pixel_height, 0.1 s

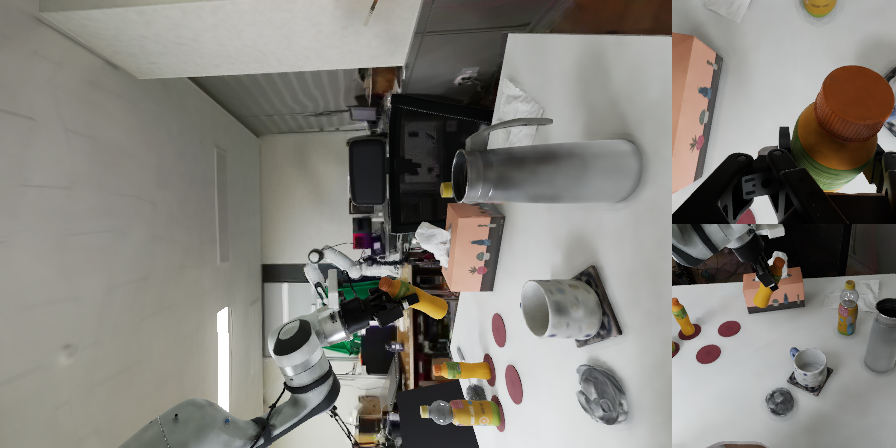R 778 116 -37, -9 93 -36, -87 10 49, 47. Camera 386, 97 -7 -25, 7 100 0

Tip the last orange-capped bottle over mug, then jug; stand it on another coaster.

R416297251485487504460
